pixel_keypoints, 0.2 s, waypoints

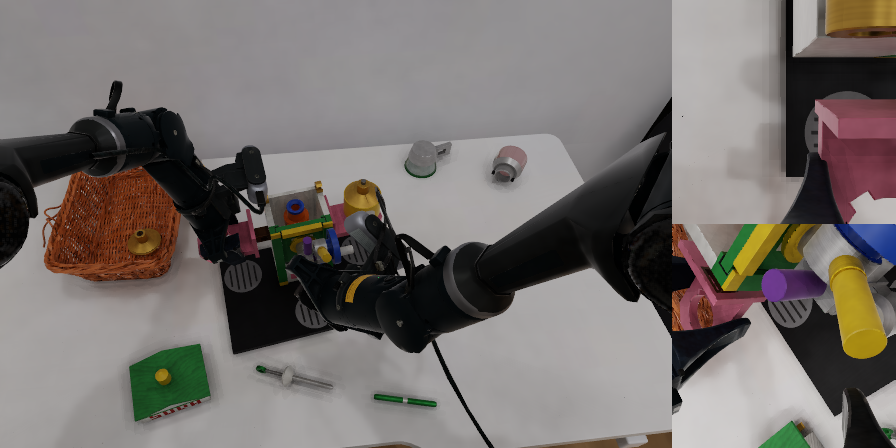R -31 92 623, -49 8 87, 71 62 34, 20. L -153 24 720, 24 52 82, 25 78 -57, 56. Camera 695, 0 -60 -80

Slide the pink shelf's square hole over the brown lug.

R525614500466594501486617499 L357457500398539515396511483
